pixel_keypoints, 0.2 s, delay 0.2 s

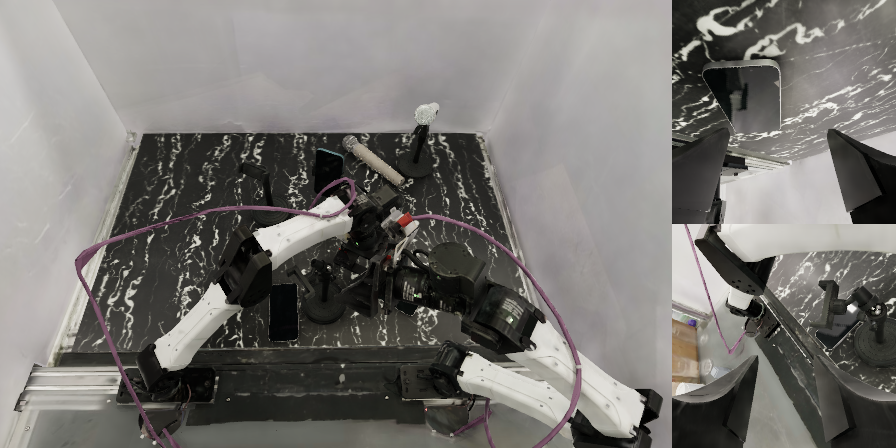R 23 112 681, -89 -17 43, 46 -26 85, 52. L 115 97 972, 21 50 84, 51 -78 35, 89. Camera 939, 2 -54 -84

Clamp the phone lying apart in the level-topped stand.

R578620502502606496520580503 L537533502552544504530599493
